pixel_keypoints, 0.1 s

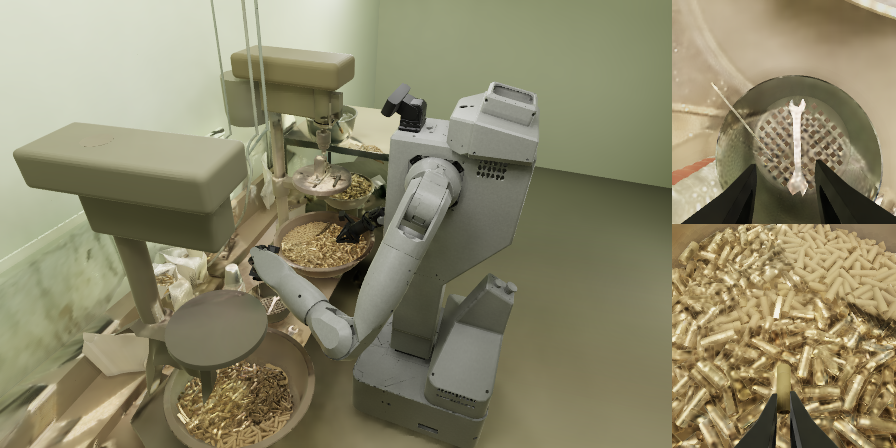R 12 68 1812, -78 46 42, 12 -56 82, 8. L -257 210 1609, 0 47 88, 96 23 -12, 38. Camera 1240, 0 -83 -56

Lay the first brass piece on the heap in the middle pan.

R524506501502526504502524498 L428564500441586500425578501
